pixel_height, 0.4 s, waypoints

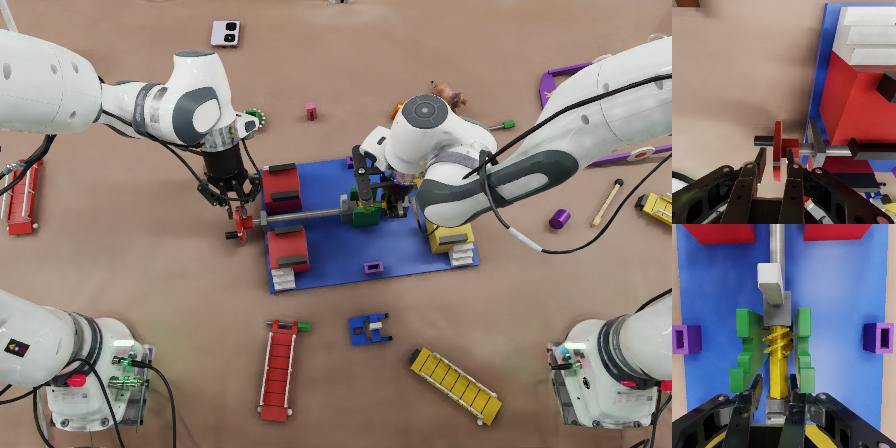R 110 962 413, -7 100 -3, -15 2 99, 33. L -224 943 385, 7 86 -50, 99 0 14, 24. Camera 1027, -1 94 35, 100 1 0

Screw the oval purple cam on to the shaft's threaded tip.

R398180150498513499499 L228182154506505492500
